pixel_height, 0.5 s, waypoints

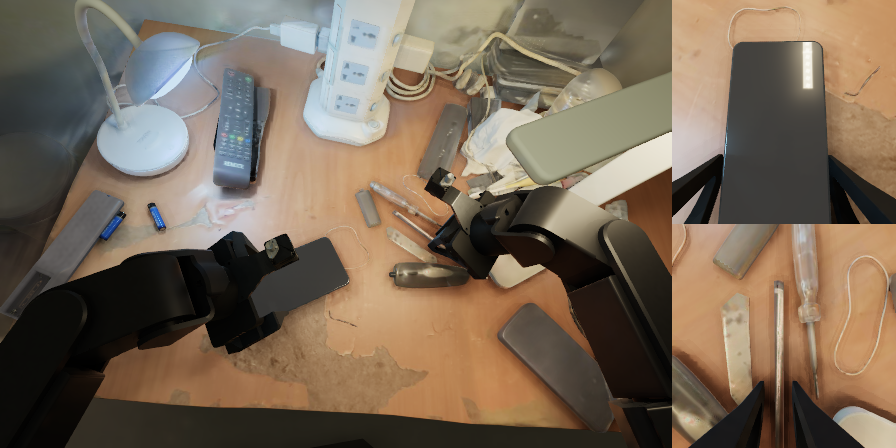R 220 466 183, -27 94 22, 61 -1 80, 21. L -28 461 104, 53 81 26, 44 0 -90, 77. Camera 480, 12 91 39, 99 -13 0

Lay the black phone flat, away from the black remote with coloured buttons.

R440242013500500499501 L257299057500500500488
